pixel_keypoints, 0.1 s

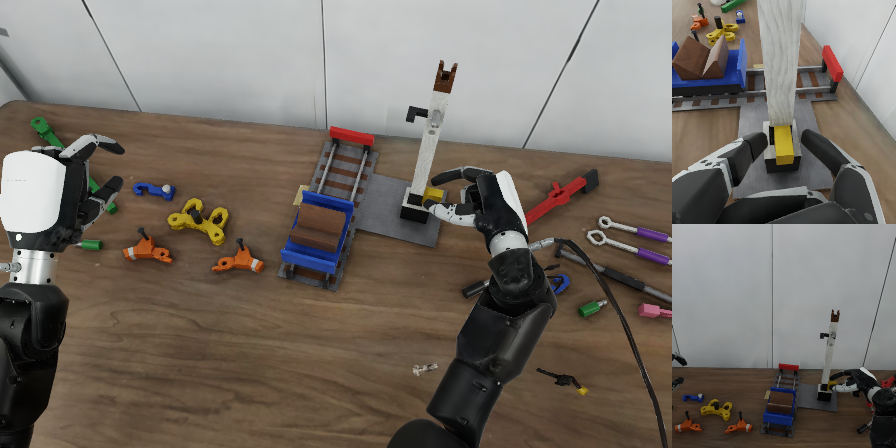R 149 -47 800, -79 -4 61, 37 -83 42, 27, tips -9 131 178, -6 179 172, -12 129 110, -34 125 105, -51 127 109. L -295 -78 705, 53 -28 80, 16 -90 -42, 30, tips 53 130 170, 49 182 163, 41 132 105, 62 128 97, 78 128 96. Camera 759, -1 -47 -88

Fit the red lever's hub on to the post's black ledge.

R674455499591474497602432501 L193443500282384498283442501t500500500i500499500
